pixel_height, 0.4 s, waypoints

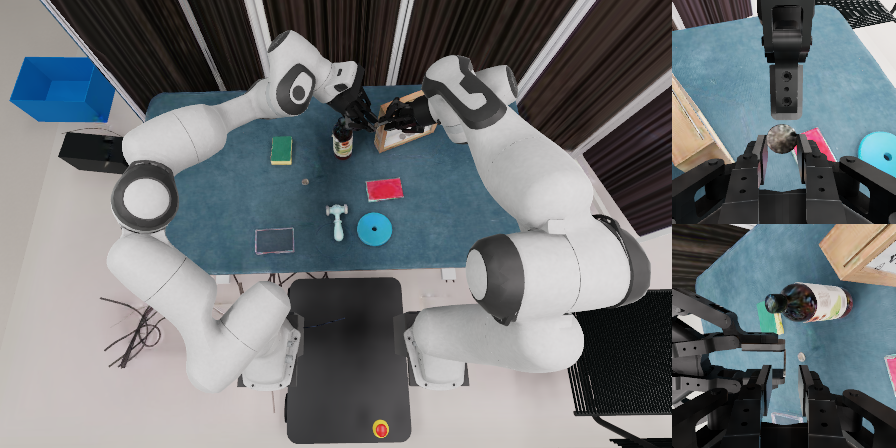R 134 841 558, -68 71 17, 69 70 -17, 21. L 90 860 572, 68 71 -17, -24 0 -97, 23. Camera 1136, -1 95 30, 100 1 0

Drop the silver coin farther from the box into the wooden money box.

R381123284500500500499 L370123277499500500477
